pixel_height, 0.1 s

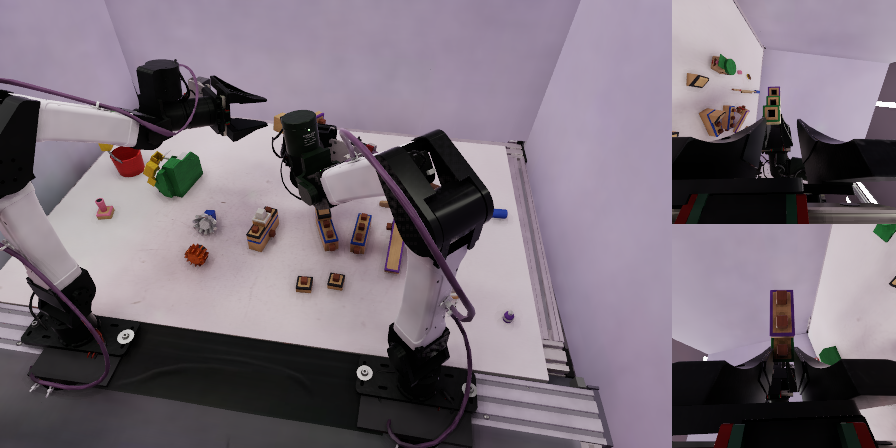R -83 494 766, 0 17 99, -11 98 -17, 31. L -155 470 792, 81 16 56, 11 -99 13, 49. Camera 727, 0 71 70, 100 0 0

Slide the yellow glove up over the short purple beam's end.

R295130229499500499489 L246109254503497513501
